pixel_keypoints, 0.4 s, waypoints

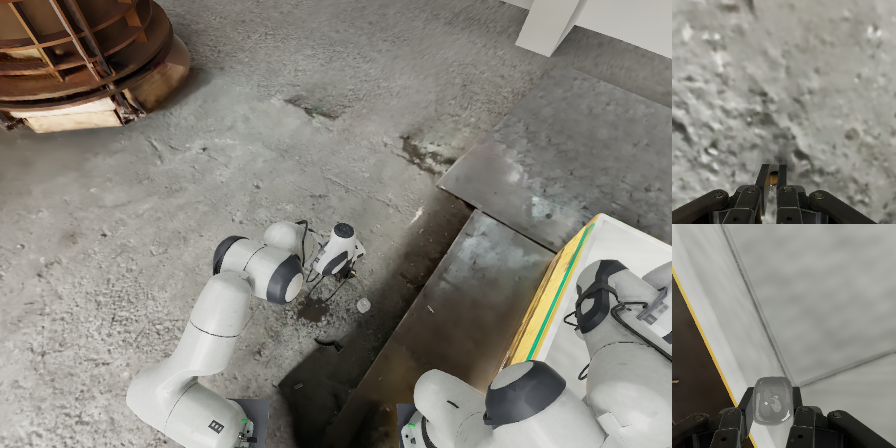R 657 287 966, -2 57 82, 54 70 -47, 34. L 10 219 1477, -3 57 82, 96 25 -13, 10. Camera 1353, 2 -57 -82

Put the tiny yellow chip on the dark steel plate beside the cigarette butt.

R817656483780675477786684493 L512552449512575453508574452
